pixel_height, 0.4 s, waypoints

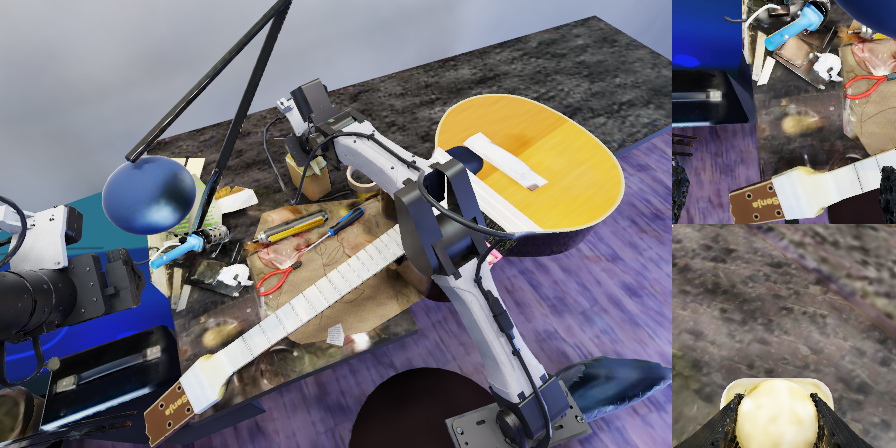R -144 596 612, -47 67 58, 78 1 62, 32. L -336 403 186, -11 88 46, 96 -2 28, 94. Camera 717, -8 83 55, 100 10 0

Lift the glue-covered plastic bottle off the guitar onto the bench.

R300144118504504501468 L102291313
